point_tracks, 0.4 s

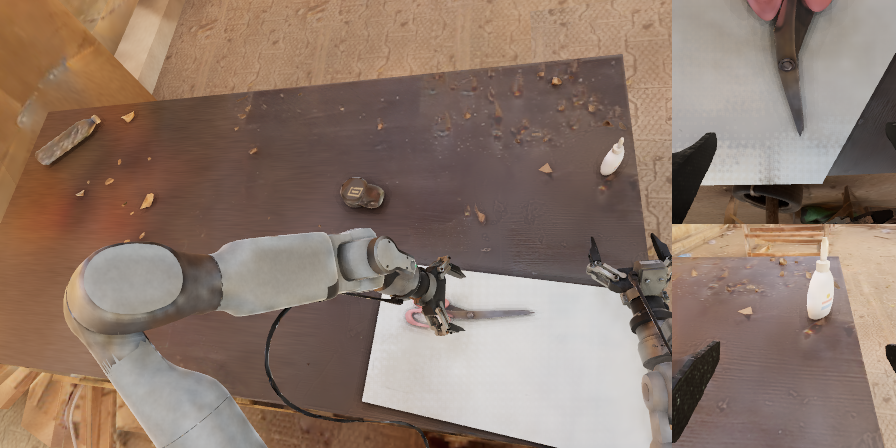R 539 22 861, 10 -77 63, 96 -9 -26, 100. L 254 157 895, 75 34 57, 12 -92 38, 100. Camera 1018, -29 -40 -87
0: (641.6, 290.6, 0.785)
1: (585.8, 238.4, 0.876)
2: (657.3, 233.1, 0.845)
10: (426.4, 288.2, 0.826)
11: (465.5, 274.5, 0.918)
12: (465.0, 334.6, 0.872)

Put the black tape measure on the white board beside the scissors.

10: (428.7, 283.8, 0.826)
11: (467.4, 268.0, 0.917)
12: (469.3, 328.3, 0.872)
